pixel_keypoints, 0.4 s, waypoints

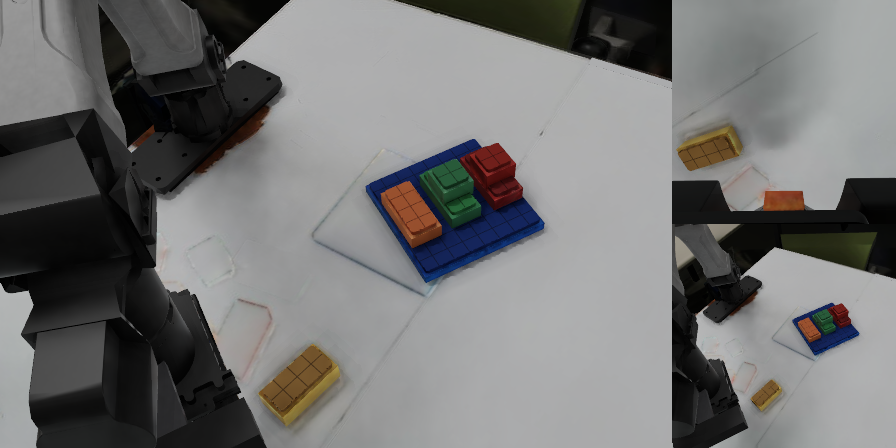R -127 110 597, 13 60 79, -90 40 -16, 28. Camera 605, -12 -61 -79

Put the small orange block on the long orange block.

R474335588517471575472500578
